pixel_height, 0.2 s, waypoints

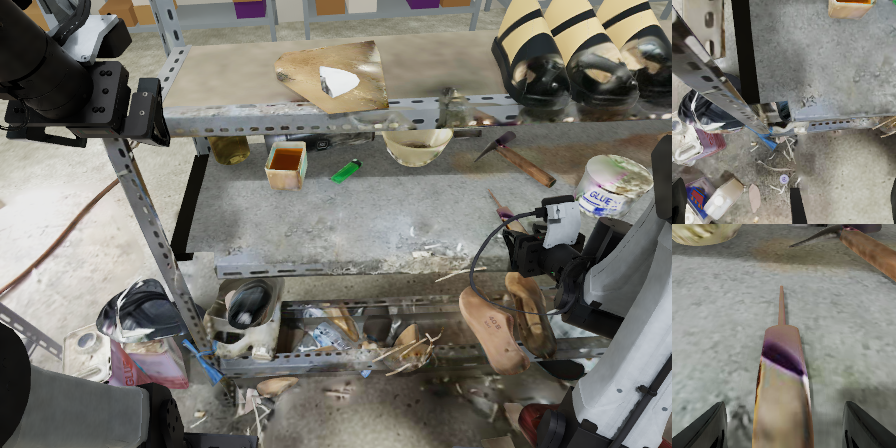R 329 543 469, -17 34 92, 98 -1 18, 57. L -256 250 374, 2 88 47, 100 0 -4, 98. Camera 558, -2 74 68, 100 3 0

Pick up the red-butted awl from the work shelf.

R520234008501501504499 L119136308
